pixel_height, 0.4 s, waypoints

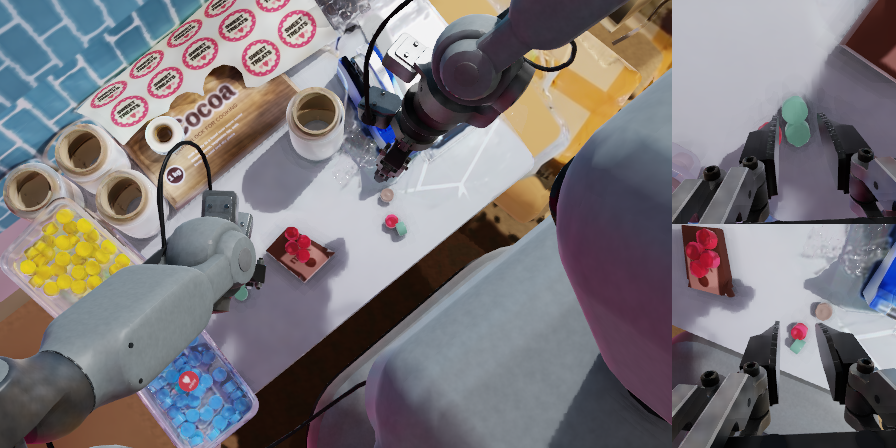R 67 1147 267, -24 95 -19, 53 30 80, 26. L -141 1242 128, 0 100 0, 100 0 -8, 25. Camera 1280, 0 99 17, 100 0 0

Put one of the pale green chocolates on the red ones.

R385171133500500500501 L240280014500500500501
